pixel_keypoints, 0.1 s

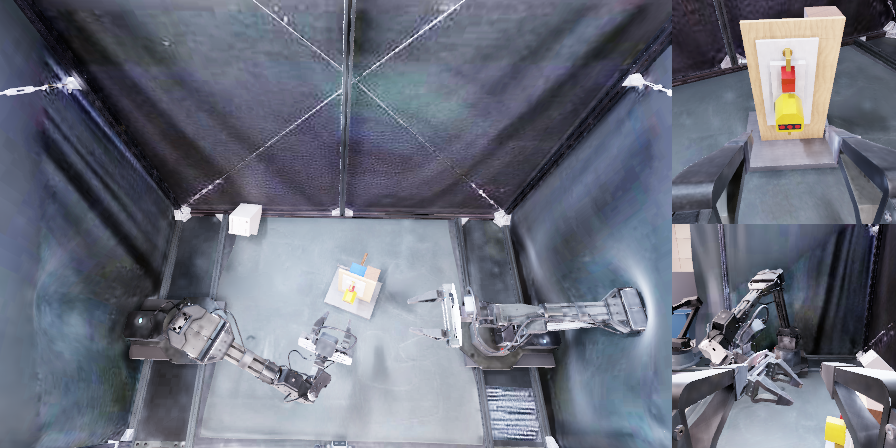R 190 227 934, -100 -2 -4, 0 -90 44, 58. L 5 269 1066, 35 -70 62, 93 33 -15, 57. Camera 1251, 1 -44 -90

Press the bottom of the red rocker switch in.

R623637500578662499575611502 L485705492516655492488637494
